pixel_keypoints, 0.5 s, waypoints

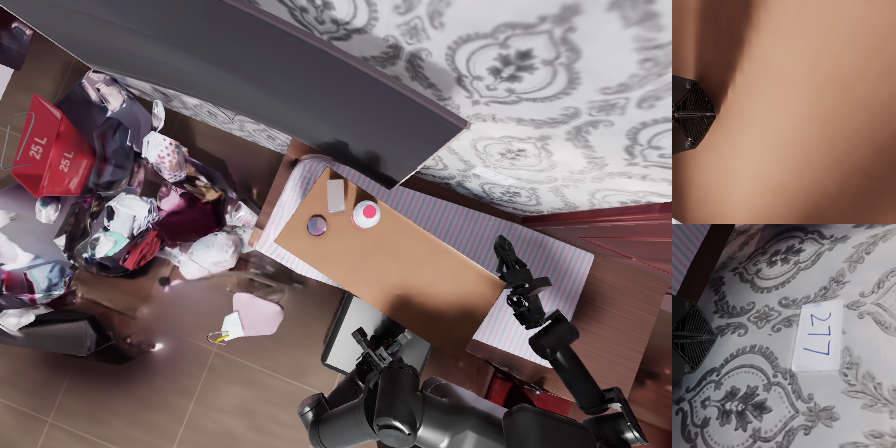R 549 53 1126, -16 -89 42, 99 -14 7, 0. L 257 345 1107, 58 -70 -41, -51 8 -86, 0. Camera 1433, 0 -4 -100

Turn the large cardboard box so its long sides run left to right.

R686587523676537527682538528 L567663500592640490595636489
